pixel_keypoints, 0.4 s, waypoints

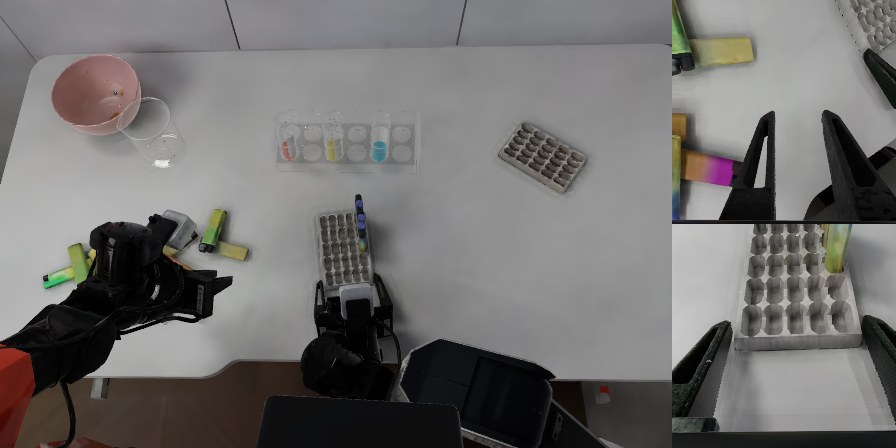R 20 92 890, -10 -71 70, 99 -12 2, 77. L -165 78 828, 57 -14 81, 81 22 -54, 25. Camera 868, -4 -40 -92

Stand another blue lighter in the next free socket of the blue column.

R523692500485595500541586500 L273641502342615529317620515
